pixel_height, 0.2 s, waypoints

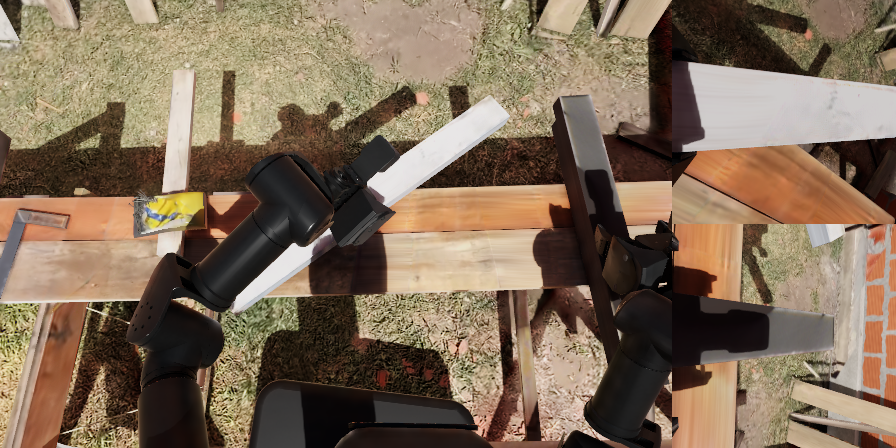R 533 907 319, -5 61 79, 100 -2 7, 105. L 69 950 387, 44 83 34, 59 1 -80, 63. Camera 1014, 0 94 33, 100 0 0

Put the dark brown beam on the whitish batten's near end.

R624223108500500500500 L359186064499476499459
